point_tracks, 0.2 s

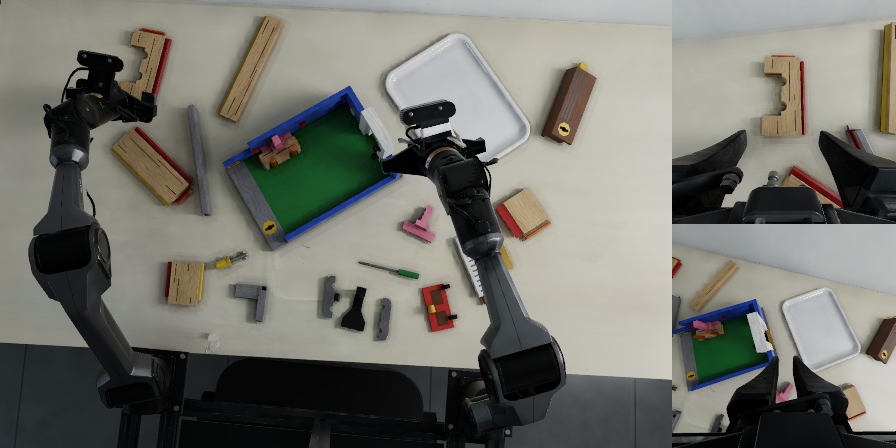R 144 -133 1141, -12 -35 93, 98 -21 4, 20. L -399 -245 1309, 11 -35 93, 98 21 -4, 97. Camera 1315, 0 -14 -99
0: (441.5, 163.5, 1.030)
1: (411.0, 146.4, 1.140)
2: (434.6, 141.4, 1.142)
10: (99.4, 107.2, 1.197)
11: (156.3, 101.5, 1.307)
12: (97.2, 89.0, 1.311)

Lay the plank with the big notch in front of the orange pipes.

0: (483.8, 193.3, 1.021)
1: (453.1, 175.0, 1.134)
2: (477.1, 172.4, 1.135)
10: (98.2, 103.2, 1.191)
11: (155.6, 95.0, 1.299)
12: (95.2, 82.6, 1.303)
